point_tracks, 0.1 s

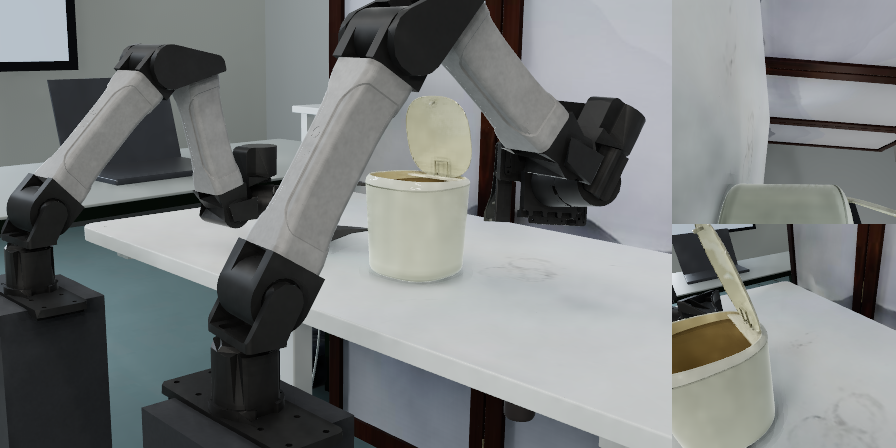R 238 -8 1185, -29 -2 96, 96 5 29, 74. L 41 -27 1398, 100 2 -8, 2 -99 -12, 68. Camera 336, 0 -98 -21
0: (563.1, 219.4, 1.070)
1: (482.9, 216.2, 1.171)
2: (546.3, 219.8, 1.199)
10: (286.3, 205.2, 1.408)
11: (362.6, 179.0, 1.392)
12: (361.5, 234.7, 1.403)

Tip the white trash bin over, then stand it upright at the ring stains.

0: (560.1, 220.2, 1.075)
1: (482.4, 219.5, 1.179)
2: (546.5, 222.7, 1.203)
10: (287.9, 205.7, 1.404)
11: (364.4, 179.5, 1.387)
12: (363.3, 235.5, 1.398)
